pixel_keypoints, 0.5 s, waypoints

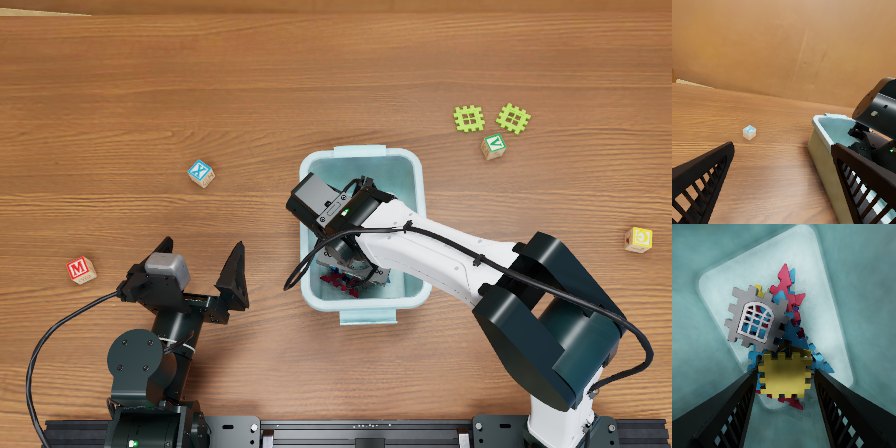R 35 53 886, 5 19 98, 94 32 -11, 56. L -175 33 751, 17 -87 45, 97 6 -25, 98. Camera 896, -1 -34 -94

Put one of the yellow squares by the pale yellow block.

R517524488501533488536551491 L341669500
